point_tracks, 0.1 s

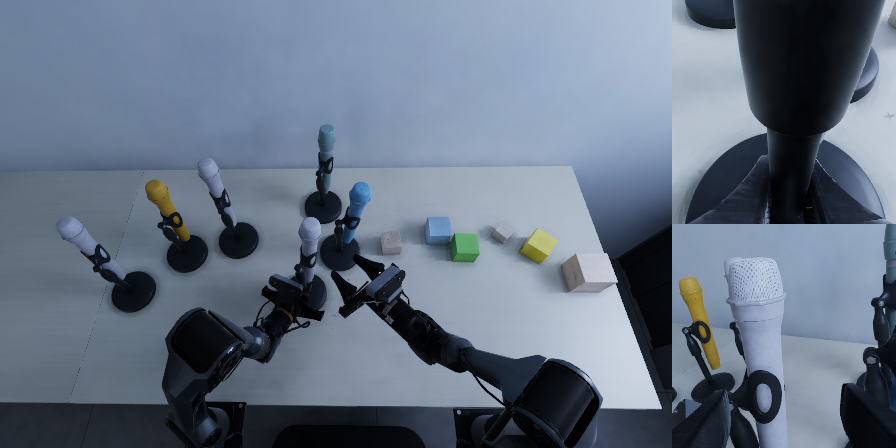R 23 94 793, -69 -59 42, 71 -48 51, 63. L -81 164 963, 37 -43 82, 91 34 -23, 16. Camera 967, -3 -48 -87
0: (388.9, 305.8, 0.743)
1: (333.0, 278.2, 0.772)
2: (359.9, 257.5, 0.814)
10: (282.4, 316.4, 0.864)
11: (310.9, 289.6, 0.959)
12: (298.6, 284.4, 0.967)

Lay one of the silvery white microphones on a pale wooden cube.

0: (382.3, 303.9, 0.745)
1: (325.9, 277.8, 0.770)
2: (352.2, 256.1, 0.813)
10: (283.0, 317.3, 0.863)
11: (309.2, 288.1, 0.957)
12: (302.3, 285.2, 0.962)
